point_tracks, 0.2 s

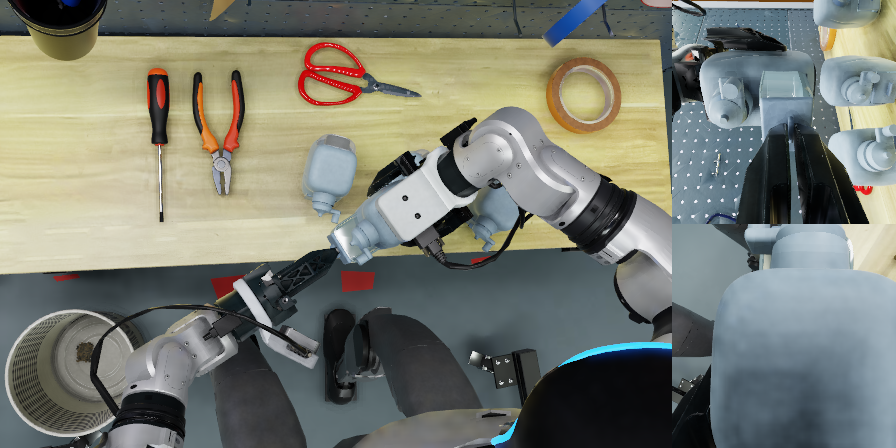R 61 -9 750, -55 38 74, -58 -82 -1, 60. L -7 34 743, 82 -53 22, -19 12 98, 3. Camera 876, 18 -10 -98
0: (467.8, 167.2, 0.661)
1: (412.5, 245.5, 0.751)
2: (370.3, 185.6, 0.750)
10: (234.7, 317.3, 0.716)
11: (327.5, 256.1, 0.754)
12: (331.3, 254.5, 0.731)

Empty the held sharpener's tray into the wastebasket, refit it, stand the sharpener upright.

0: (467.7, 167.0, 0.661)
1: (401.8, 230.2, 0.751)
2: (380.9, 200.5, 0.750)
10: (240.1, 311.9, 0.719)
11: (333.2, 251.5, 0.754)
12: (336.5, 250.2, 0.735)
